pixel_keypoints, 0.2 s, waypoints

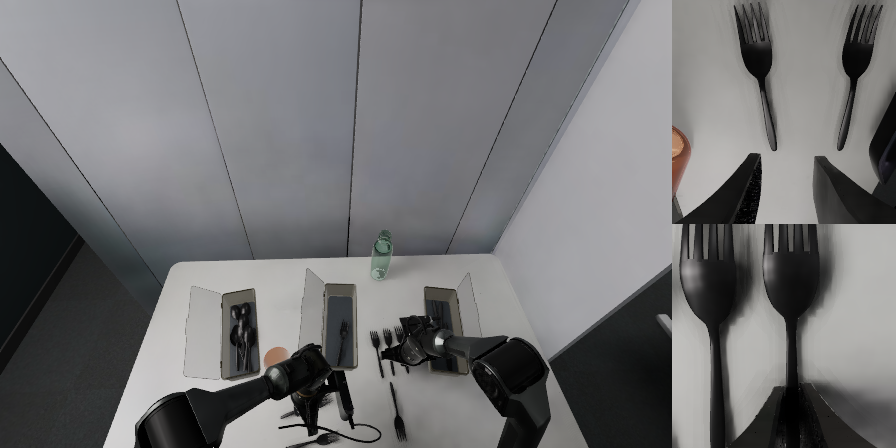R 204 394 952, -2 55 84, 100 -4 5, 7. L -79 432 783, -14 71 69, 29 70 -65, 26. Camera 976, 1 -68 -73

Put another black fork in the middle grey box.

R578682477566697480571696480 L472740500470785497465750503
